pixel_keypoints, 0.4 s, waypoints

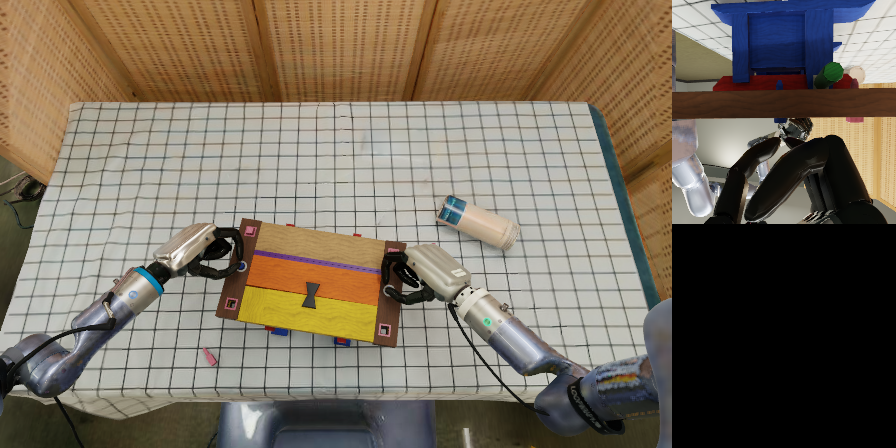R 86 108 686, -89 38 24, -29 -90 33, 6, tips -18 102 101, -39 112 131, -40 85 90, -52 87 72, -66 87 59. L -169 67 706, 93 31 22, 22 -91 36, 5, tips 13 99 102, 38 108 131, 33 85 81, 45 87 64, 61 89 53. Camera 850, -1 -38 -93

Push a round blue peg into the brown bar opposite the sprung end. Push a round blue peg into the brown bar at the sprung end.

R615557512551601513547584510 L341529514410551512407566515r500500500
